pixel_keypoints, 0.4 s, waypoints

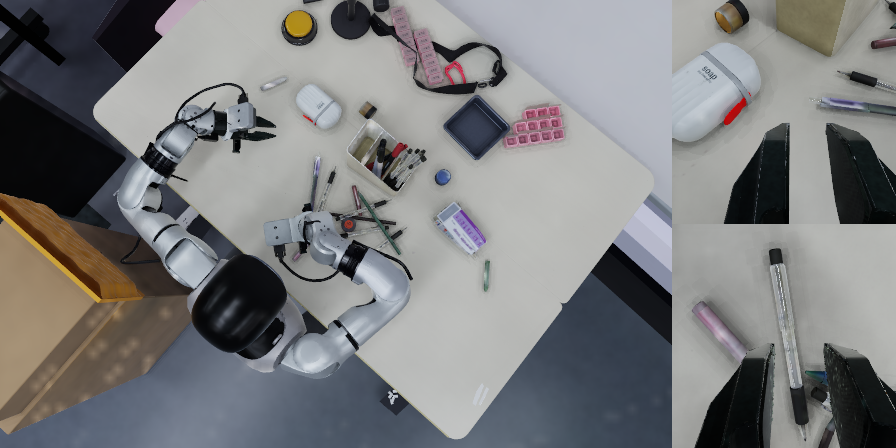R -88 15 1258, -35 9 93, -18 -98 3, 22. L -138 -198 1224, 86 5 50, 1 99 -12, 16. Camera 1328, -1 -11 -99

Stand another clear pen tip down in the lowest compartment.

R465498510461529510453499513 L381350500435372500435351500
